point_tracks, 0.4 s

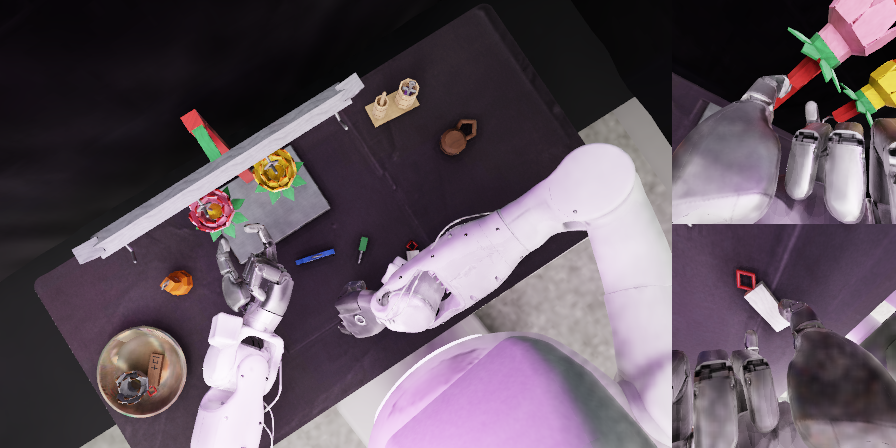R 54 174 995, -1 -10 100, 98 -22 -1, 40, tips -54 -69 197, -51 -120 198, -27 -77 97, -7 -80 91, 11 -88 81. L -167 21 803, -48 -86 -14, 87 -49 5, 33, tips -50 74 194, -48 115 194, -27 77 97, -6 80 92, 12 87 83. Camera 1045, 0 -8 -100
0: (366.0, 324.7, 0.876)
1: (347.6, 310.3, 0.996)
2: (375.8, 304.0, 0.995)
3: (-0.054, -0.069, 0.197)
4: (-0.051, -0.120, 0.198)
5: (-0.027, -0.077, 0.097)
6: (-0.007, -0.080, 0.091)
7: (0.011, -0.088, 0.081)
10: (272.8, 296.6, 0.820)
11: (250.7, 228.8, 0.804)
12: (223.1, 244.4, 0.802)
13: (-0.050, 0.074, 0.194)
14: (-0.048, 0.115, 0.194)
15: (-0.027, 0.077, 0.097)
16: (-0.006, 0.080, 0.092)
17: (0.012, 0.087, 0.083)

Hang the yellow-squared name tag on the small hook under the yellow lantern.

0: (366.0, 325.4, 0.885)
1: (347.8, 311.2, 1.005)
2: (376.4, 304.8, 1.004)
10: (272.8, 296.6, 0.820)
11: (251.6, 228.3, 0.804)
12: (222.3, 244.8, 0.802)
